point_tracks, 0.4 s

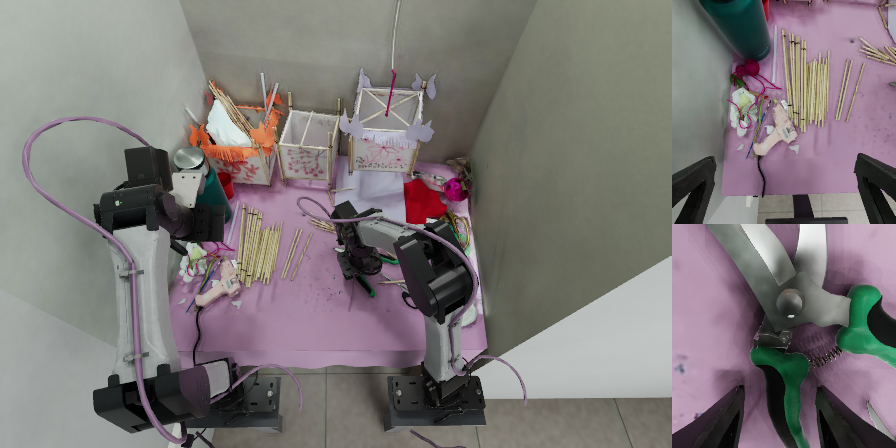R 59 133 998, 0 53 85, 94 -28 18, 45. L -276 3 732, -2 9 100, 100 2 2, 90. Camera 932, 1 -53 -85
0: (360.5, 252.4, 0.896)
1: (346.6, 276.8, 0.992)
2: (369.0, 269.4, 1.004)
10: (171.1, 219.4, 0.612)
11: (224.7, 226.1, 0.733)
12: (169.2, 225.1, 0.731)

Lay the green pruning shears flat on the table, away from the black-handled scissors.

0: (360.8, 252.4, 0.896)
1: (354.4, 274.2, 0.996)
2: (361.8, 271.9, 1.000)
